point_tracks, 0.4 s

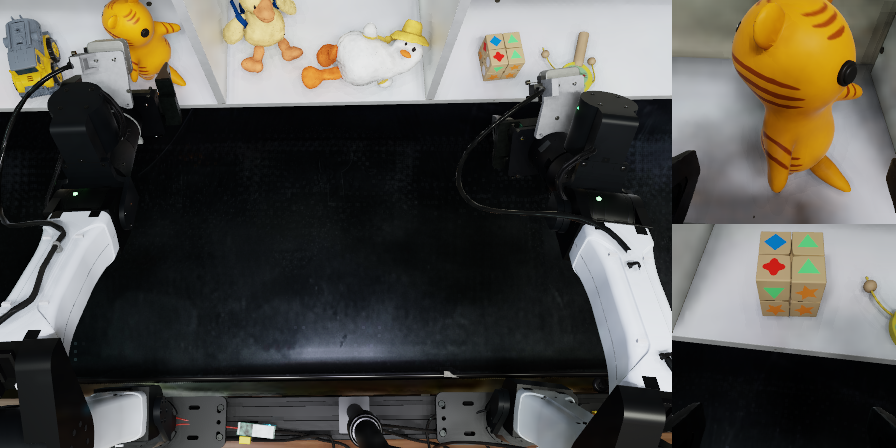R 256 -140 803, -10 -56 82, 99 -11 5, 76. L -273 -202 790, -4 -79 61, 100 -4 2, 91. Camera 899, 1 -25 -97
0: (561.6, 163.0, 0.705)
1: (490.2, 124.2, 0.801)
2: (559.6, 116.9, 0.806)
10: (113.9, 135.9, 0.717)
11: (172.6, 71.2, 0.791)
12: (89.0, 73.9, 0.789)

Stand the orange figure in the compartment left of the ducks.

0: (561.6, 162.9, 0.705)
1: (490.3, 124.0, 0.801)
2: (559.7, 116.7, 0.805)
10: (108.3, 175.7, 0.692)
11: (168.5, 102.2, 0.763)
12: (80.9, 105.9, 0.761)
